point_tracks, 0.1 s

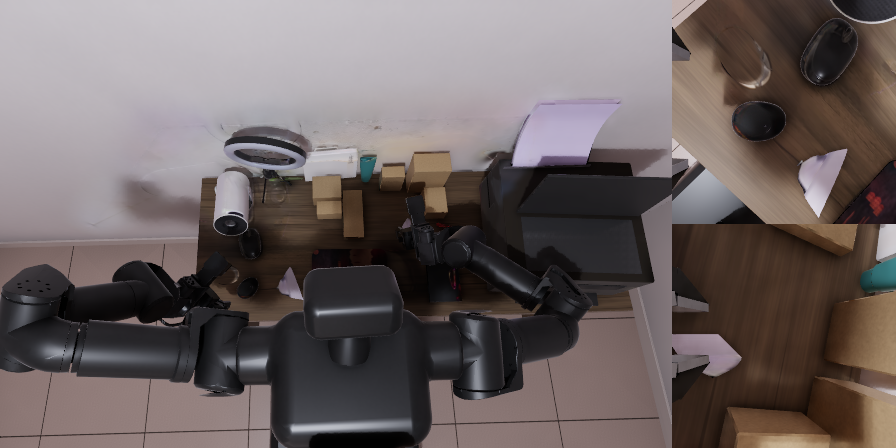R 216 19 1354, -13 -18 98, 97 -23 8, 32. L -325 194 1205, 18 14 97, 72 65 -23, 72. Camera 1332, 0 -33 -95
0: (418.5, 238.5, 1.236)
1: (398.2, 232.2, 1.351)
2: (414.6, 228.2, 1.356)
10: (195.2, 296.1, 1.089)
11: (228.2, 307.0, 1.195)
12: (205.9, 283.8, 1.216)

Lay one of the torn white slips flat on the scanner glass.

0: (419.1, 238.2, 1.237)
1: (399.0, 232.0, 1.352)
2: (415.4, 228.0, 1.356)
10: (195.3, 296.1, 1.089)
11: (228.2, 307.0, 1.195)
12: (205.8, 283.8, 1.216)
